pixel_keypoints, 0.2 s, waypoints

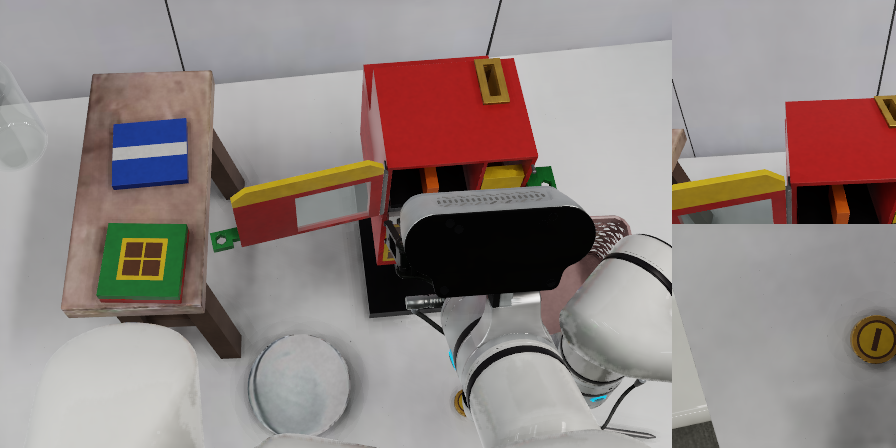R 226 202 818, 9 47 88, 13 -88 46, 28. L 85 -3 620, -7 -44 89, 100 -8 4, 25. Camera 834, 0 -47 -88

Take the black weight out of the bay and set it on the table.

R745726469723819471722742474 L642616500632491500582497500
